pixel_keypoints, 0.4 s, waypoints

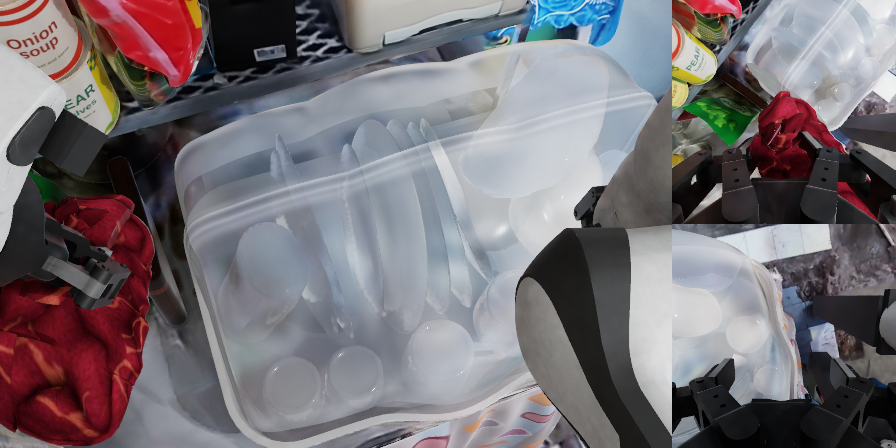R 218 71 710, 1 42 91, 11 90 -42, 85. L -178 15 567, 13 13 98, 84 52 -18, 34. Camera 983, 0 -40 -92

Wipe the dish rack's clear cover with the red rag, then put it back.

L206327495303421500280397490
